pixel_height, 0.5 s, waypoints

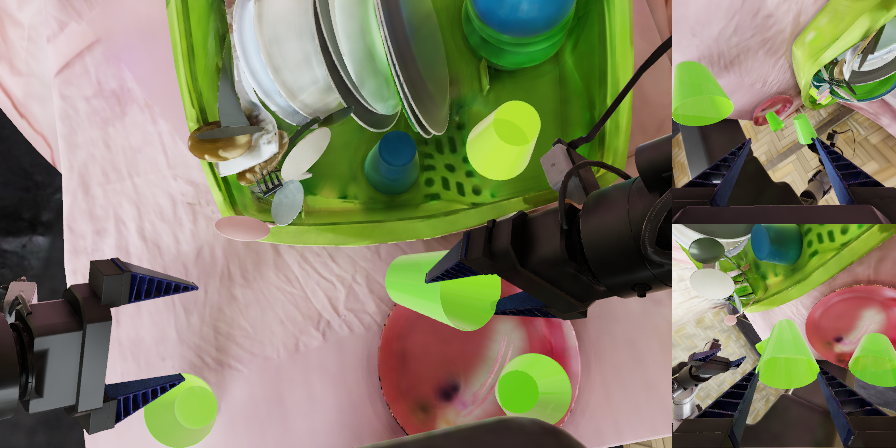R 118 761 79, -62 78 -7, 76 57 -31, 77. L -146 770 40, 77 61 21, 19 -53 83, 98. Camera 974, 0 98 18, 100 0 0

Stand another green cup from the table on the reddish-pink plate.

R522307154478506441460 L151399162453502537501
